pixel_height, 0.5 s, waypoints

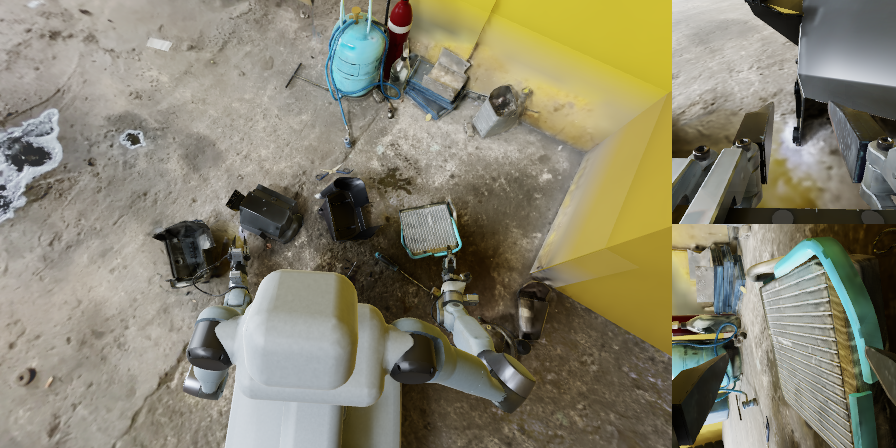R 472 1376 346, 11 38 92, 8 92 -39, 90. L -407 1418 423, -14 26 96, 99 11 11, 35. Camera 1502, 1 95 32, 100 -1 0

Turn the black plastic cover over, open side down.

done
